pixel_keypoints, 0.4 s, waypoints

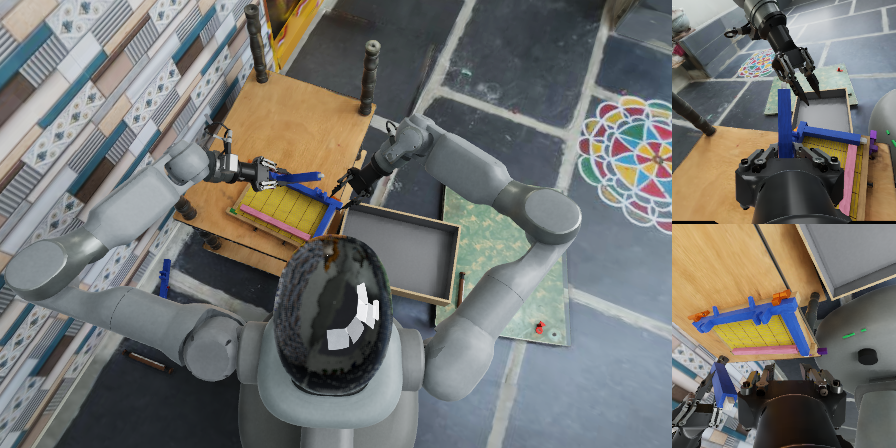R -1 -59 1121, -65 51 56, 63 78 2, 41. L -128 -126 1117, 73 4 68, -1 100 -6, 22. Camera 1533, 2 -36 -93

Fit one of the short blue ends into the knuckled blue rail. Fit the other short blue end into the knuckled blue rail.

R536422505496440495508471496 L428406494467420486467409485
